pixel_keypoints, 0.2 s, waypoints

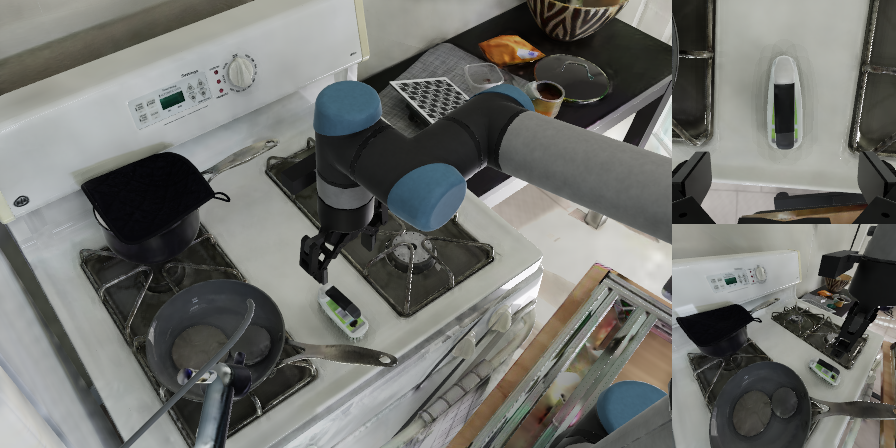R 13 54 940, 0 65 76, 75 -50 43, 85. Camera 921, 1 -65 -76

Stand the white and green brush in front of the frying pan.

R510471496481583495535524498
